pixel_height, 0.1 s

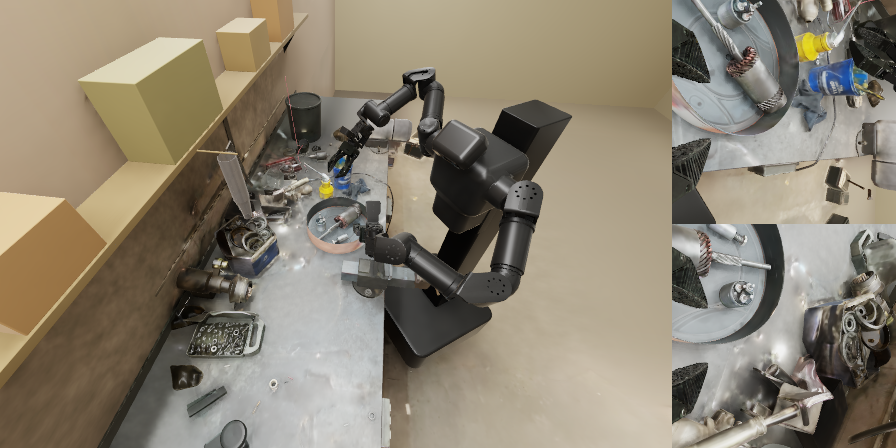R -15 845 1096, -58 66 -48, -66 -4 75, 50. L 125 854 773, 1 58 81, 100 1 -2, 51. Camera 1060, 0 74 68, 100 0 0

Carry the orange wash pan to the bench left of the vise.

R328182182504504496492 L368221185484521501491
